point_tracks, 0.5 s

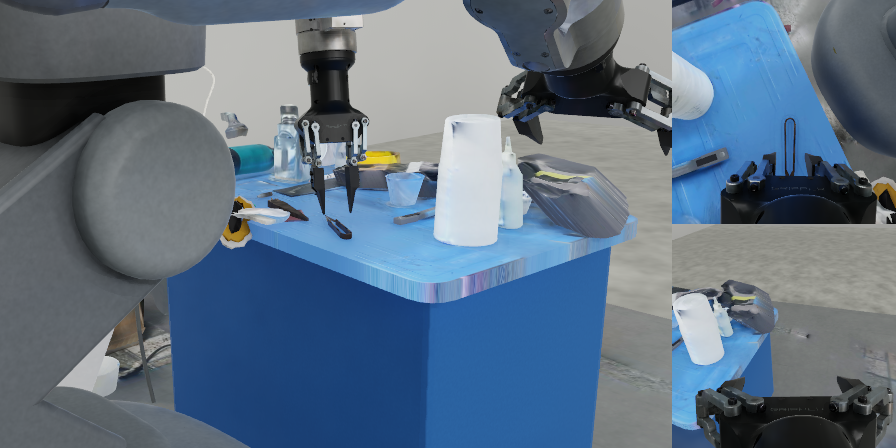R 231 -67 708, 40 36 84, 87 13 -47, 103. L 1 -24 1041, 6 100 7, -96 8 -26, 34. Camera 295, 0 -96 -27
0: (581.3, 75.8, 0.607)
1: (532.0, 140.9, 0.737)
2: (678.0, 153.4, 0.679)
10: (330.9, 110.4, 1.033)
11: (316.3, 206.4, 1.034)
12: (357.1, 203.4, 1.048)

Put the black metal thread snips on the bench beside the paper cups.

10: (331.4, 120.2, 1.034)
11: (316.0, 216.1, 1.036)
12: (357.6, 213.0, 1.050)
